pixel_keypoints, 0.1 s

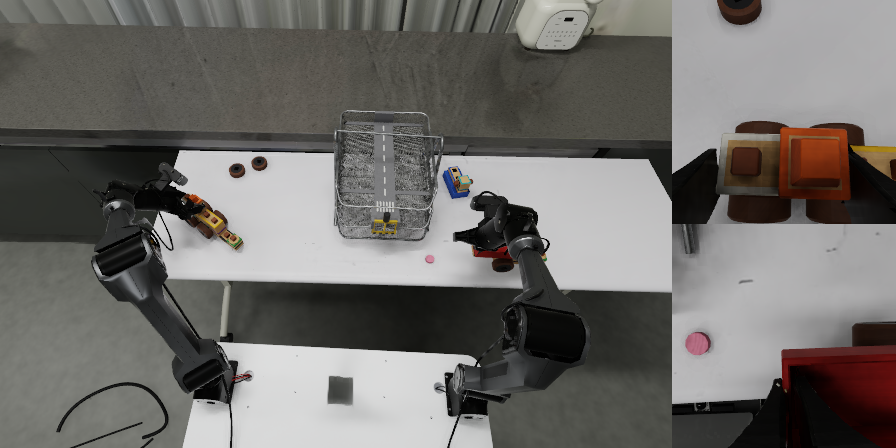R 356 52 918, 2 29 96, 100 4 -3, 4. L -408 -61 1019, 38 1 92, 79 52 -33, 63. Camera 938, -1 -53 -85

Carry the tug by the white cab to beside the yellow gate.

R659512500637530500643531500 L316454477361470481345451477
